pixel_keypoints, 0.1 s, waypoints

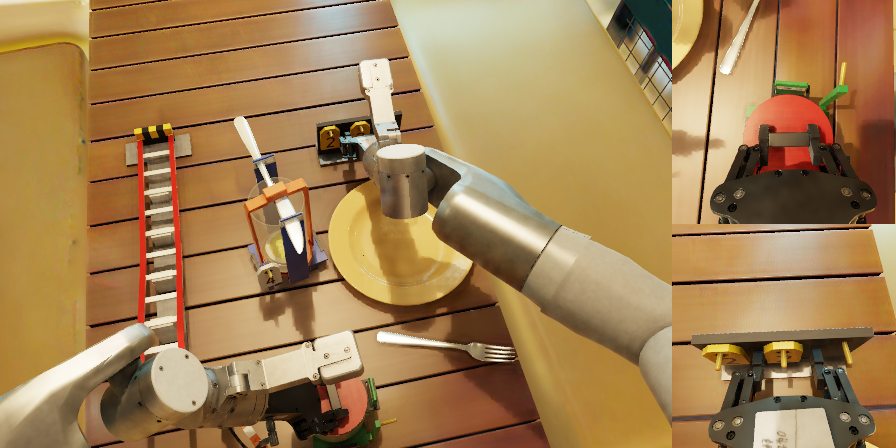R 45 -140 938, -15 -36 92, 98 -16 9, 42. L -6 210 703, 61 22 76, 27 84 -47, 34. Camera 809, 0 -50 -87

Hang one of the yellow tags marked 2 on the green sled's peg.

R543398499506375499546365499 L426760509497771519492746497
